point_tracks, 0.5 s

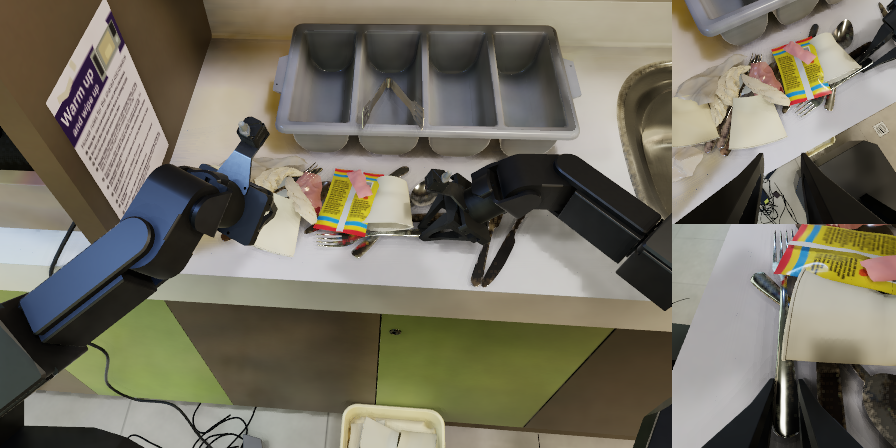R 145 11 882, -70 42 58, -2 -82 57, 17. L -99 -22 732, 37 2 93, 84 42 -34, 29. Camera 1650, -4 -56 -83
0: (490.9, 197.8, 0.812)
1: (427.7, 240.7, 0.871)
2: (425.1, 221.4, 0.893)
10: (209.0, 202.5, 0.621)
11: (276.1, 214.9, 0.724)
12: (247.0, 199.9, 0.740)

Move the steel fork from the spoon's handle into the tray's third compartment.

0: (494.9, 200.0, 0.805)
1: (430.7, 239.0, 0.870)
2: (429.1, 228.5, 0.881)
10: (209.0, 202.6, 0.620)
11: (276.4, 215.1, 0.724)
12: (246.8, 199.7, 0.740)
